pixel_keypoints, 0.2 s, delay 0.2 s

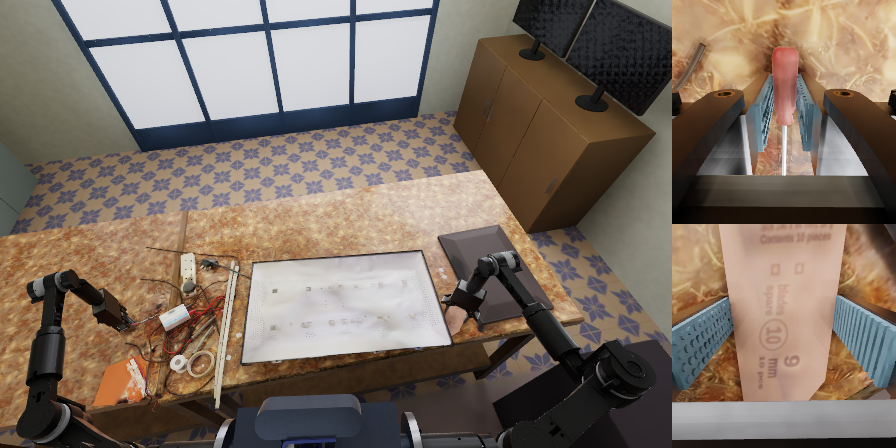R 455 343 1257, 3 62 78, 85 40 -35, 67. L -766 379 1233, 2 63 78, -50 -67 55, 16. Camera 1195, -2 -63 -78

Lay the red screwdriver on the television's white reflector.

R635610489615624489635639491 L272623470291641469292649474
